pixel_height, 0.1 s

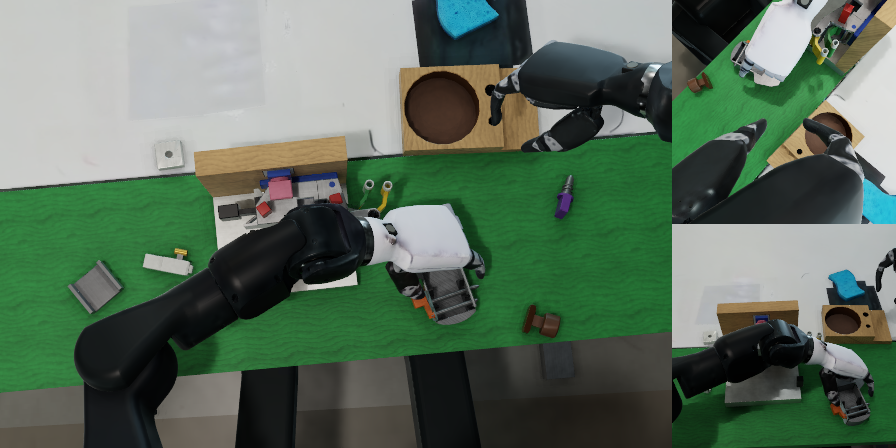R 193 1010 231, -34 87 -36, -73 -1 69, 33, tips 6 93 173, 8 145 187, -6 94 121, -25 98 124, -43 98 120. L 136 1179 77, 16 87 -47, 95 -1 30, 67, tips 4 103 166, 4 190 165, 14 113 108, 34 116 106, 51 119 104. Camera 1218, 0 99 13, 100 0 0

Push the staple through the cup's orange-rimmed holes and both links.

R513133208500500500499t500500500l500500500 L444285033500499500506t500501500i500499500
